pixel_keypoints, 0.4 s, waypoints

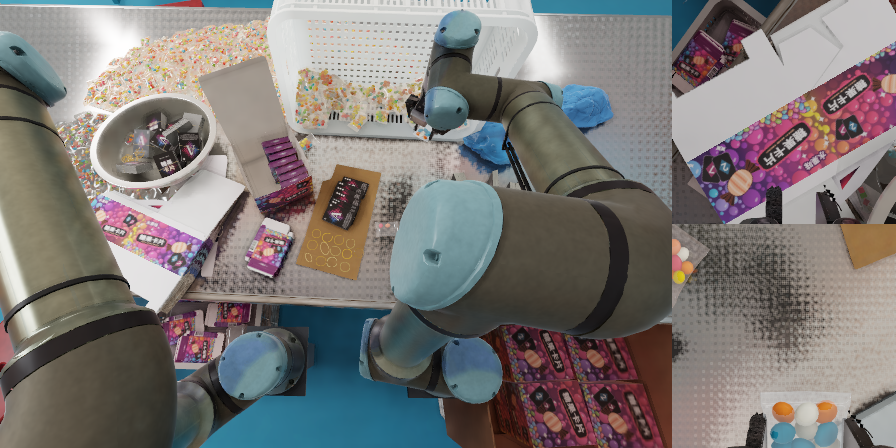R 243 -256 840, 8 27 96, -81 -54 22, 41. L -526 -54 583, 2 37 93, -57 -76 31, 20. Camera 852, -2 -37 -93

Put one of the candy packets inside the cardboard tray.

R529326492535379491521362492 L159405500222449498227467501
